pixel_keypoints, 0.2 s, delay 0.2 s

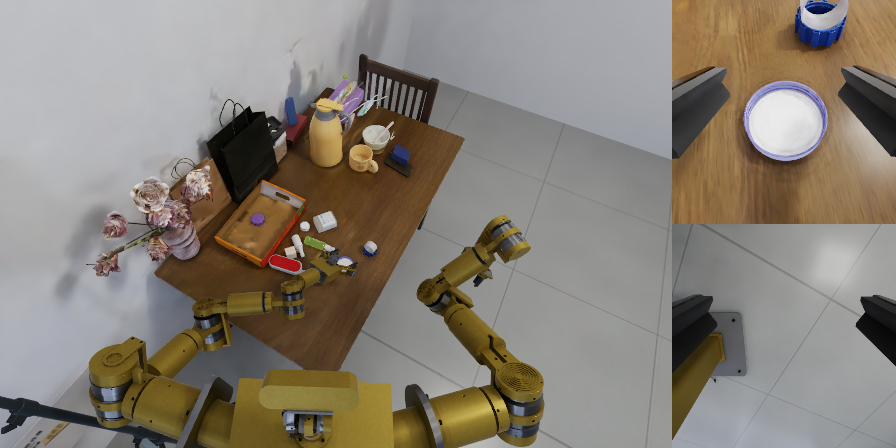R 426 209 1303, 0 55 83, 100 2 -1, 91. L 41 132 1456, 47 -15 87, 79 52 -33, 76. Camera 1334, 1 -55 -83

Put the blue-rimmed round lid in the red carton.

R633567500 L496563503522564501500541504
